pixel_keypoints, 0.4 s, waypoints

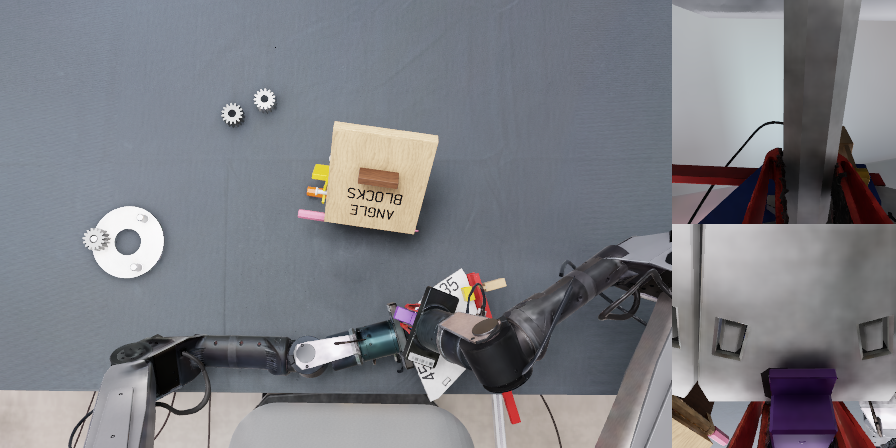R 111 144 815, -31 -1 95, -34 93 -10, 20. L 179 168 876, 97 -26 1, -26 -96 11, 24. Camera 995, -1 -11 -99

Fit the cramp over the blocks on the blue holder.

R608661499572628498568646501 L536677501603640500606657503
